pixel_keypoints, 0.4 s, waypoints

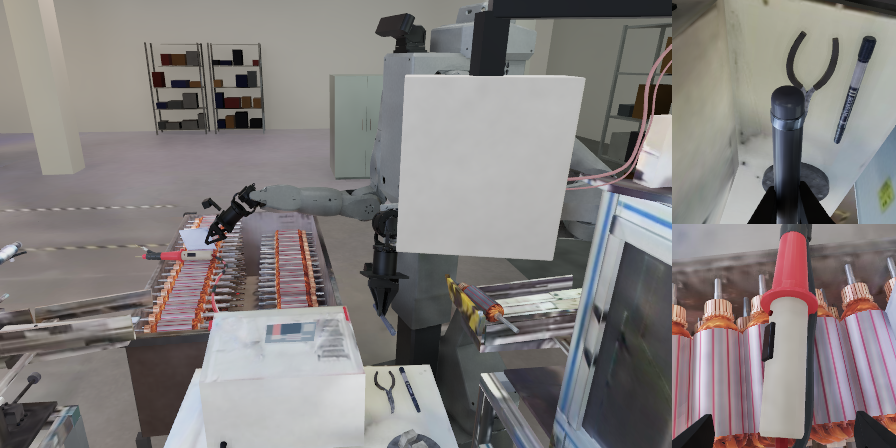R -438 47 1570, -72 66 21, -2 -33 94, 67. L 109 208 1075, -6 100 4, 97 5 23, 10. Camera 747, 0 -94 -34

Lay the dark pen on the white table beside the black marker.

R398486500372528497378513503 L566630505583697513575701519
